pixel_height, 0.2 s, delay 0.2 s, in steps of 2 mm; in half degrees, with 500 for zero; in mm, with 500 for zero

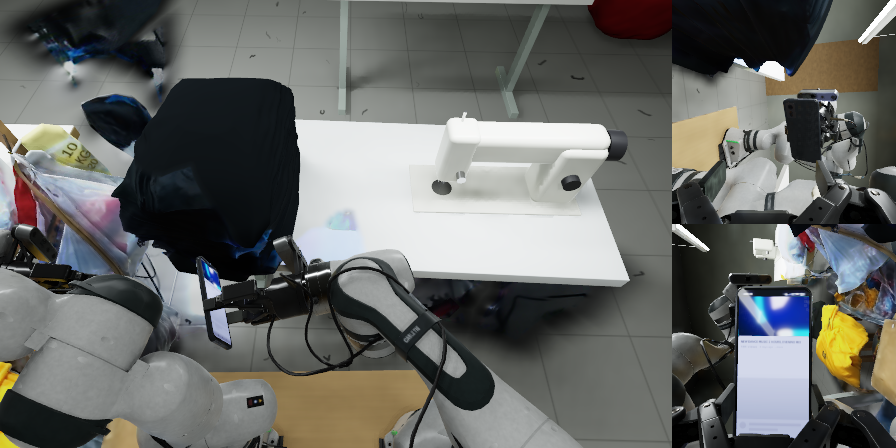R -212 702 265, -97 21 -15, 21 98 4, 77. L -427 714 313, 98 22 -1, 22 -97 -6, 89. Camera 1707, 1 84 55, 100 -1 0

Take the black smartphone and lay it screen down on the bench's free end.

R164311502497511521483 L127289501493506477500
